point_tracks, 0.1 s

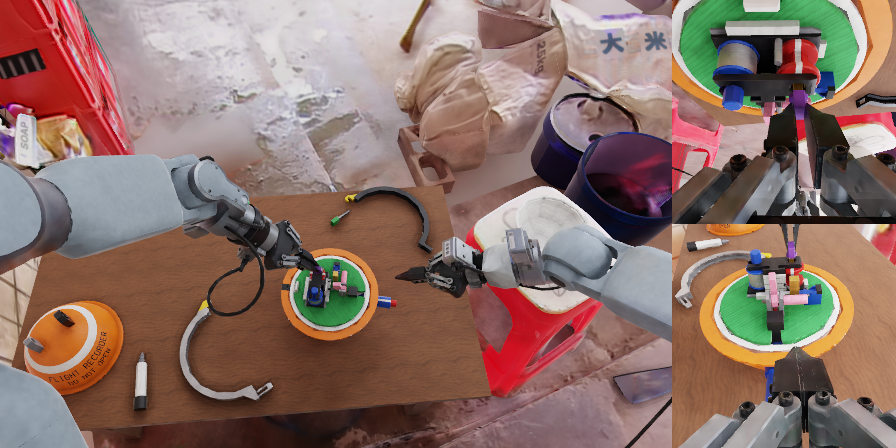R 119 99 841, -87 16 47, 11 -87 49, 0. L -39 82 852, 61 45 66, 11 -86 49, 7. Camera 1381, 0 -50 -87
0: (464.4, 270.0, 0.785)
1: (399.6, 282.2, 0.837)
2: (400.0, 272.2, 0.846)
10: (270.4, 240.5, 0.774)
11: (316.1, 261.2, 0.859)
12: (314.2, 274.0, 0.846)

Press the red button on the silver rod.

0: (464.3, 270.1, 0.785)
1: (399.5, 282.3, 0.836)
2: (399.9, 272.3, 0.846)
10: (270.6, 241.6, 0.777)
11: (315.9, 263.5, 0.861)
12: (314.5, 273.2, 0.851)
